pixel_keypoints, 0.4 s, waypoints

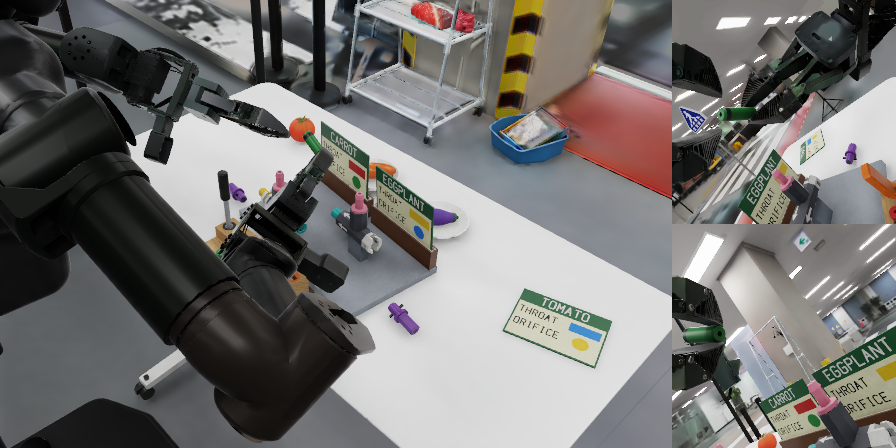R -25 -112 1106, 35 -65 67, -53 45 72, 18. L -86 -156 1115, 93 36 -11, 8 9 99, 35. Camera 890, 1 -77 -64

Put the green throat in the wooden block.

R456467500488393506482403494 L404335499472375500468363496
